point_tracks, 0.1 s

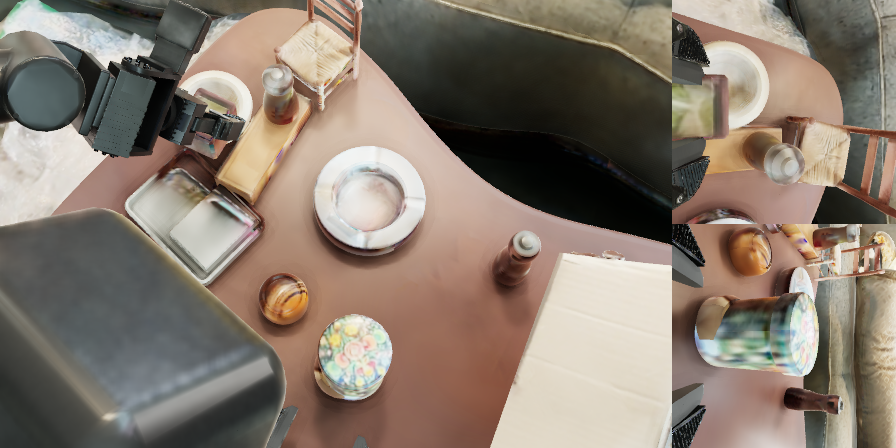R -7 244 1060, 38 -70 61, 92 38 -14, 82. L -168 -150 1121, 24 -12 96, 88 45 -16, 46. Camera 1135, 0 -34 -94
0: (291.5, 501.6, 0.987)
1: (293.9, 400.2, 1.067)
2: (367.7, 433.2, 1.053)
10: (172.2, 110.9, 1.005)
11: (231.6, 122.5, 1.115)
12: (189.5, 101.7, 1.126)

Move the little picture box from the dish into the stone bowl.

0: (291.7, 501.5, 0.987)
1: (294.0, 400.0, 1.067)
2: (367.9, 433.1, 1.053)
10: (164.5, 105.0, 1.008)
11: (218.6, 114.2, 1.120)
12: (187.7, 98.9, 1.127)
